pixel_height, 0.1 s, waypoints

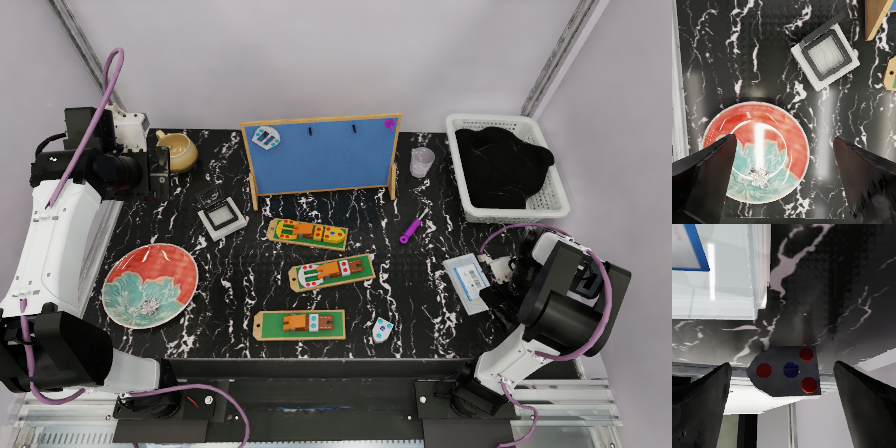R 443 866 278, 10 97 -23, 93 -1 38, 80. L -363 639 478, -1 78 62, 100 0 2, 77. Camera 889, 2 84 54, 100 -2 0

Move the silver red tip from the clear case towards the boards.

R522327023499501500462 L150192251500499501501
